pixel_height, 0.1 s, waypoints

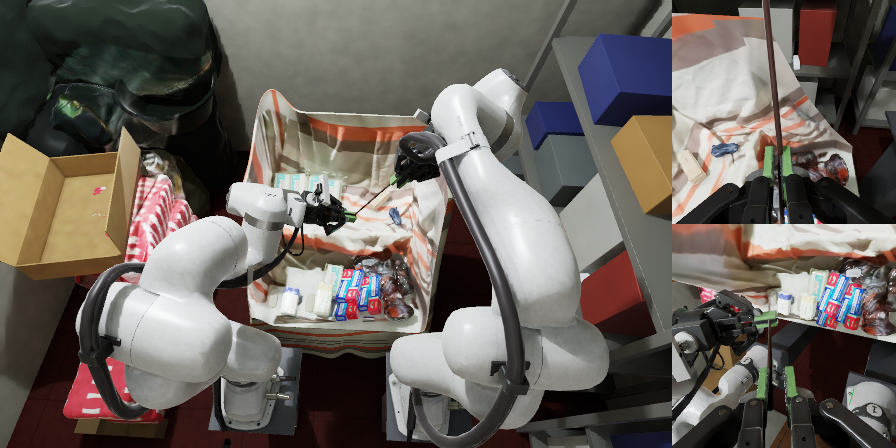R 155 783 587, -55 83 -7, 84 54 -4, 18. L 44 934 573, 89 44 11, 11 1 -99, 10. Camera 1240, 0 86 51, 100 0 0

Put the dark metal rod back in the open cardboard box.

R397180460500500502522 L351218305500500499490
